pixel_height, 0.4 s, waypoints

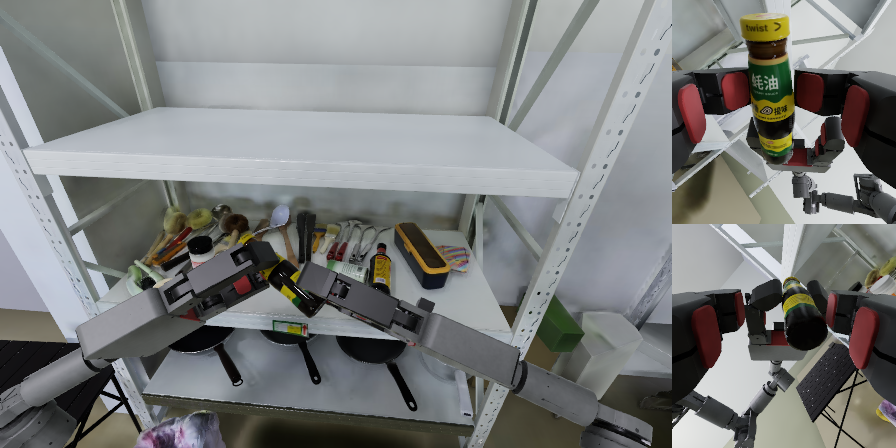R -28 348 405, -90 -18 39, 11 77 63, 106. L -98 326 459, 85 -32 42, 4 -75 -66, 11. Base. Camera 623, 1 50 87, 100 -1 0

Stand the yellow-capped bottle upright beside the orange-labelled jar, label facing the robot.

R329250294528532489500 L276252299500500500491 B500500500
